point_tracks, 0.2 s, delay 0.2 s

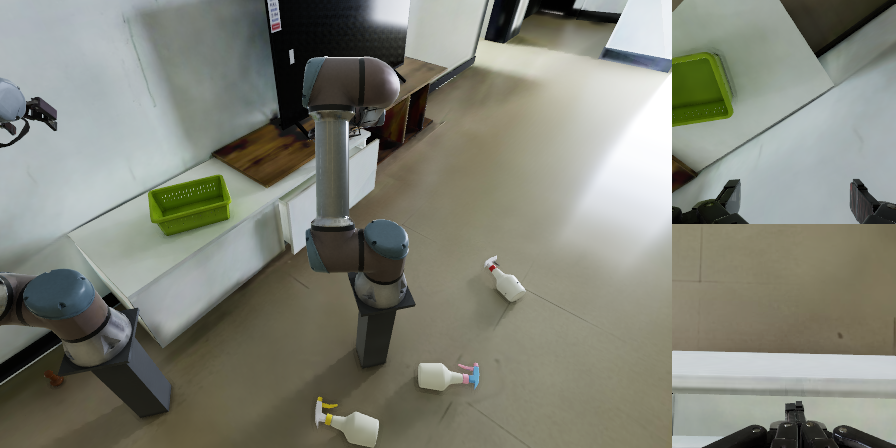R -12 -262 1547, 0 72 69, -63 54 -56, 1. L -762 -240 922, -12 30 95, -97 15 -17, 88. Camera 1314, 0 -72 -69
0: (333.0, 137.5, 1.463)
1: (334.7, 161.4, 1.553)
2: (331.6, 163.6, 1.541)
10: (-0.5, 100.0, 0.809)
11: (11.7, 131.7, 0.913)
12: (58.8, 127.1, 0.931)

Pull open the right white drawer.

0: (334.3, 141.7, 1.472)
1: (335.9, 165.3, 1.561)
2: (332.9, 167.4, 1.550)
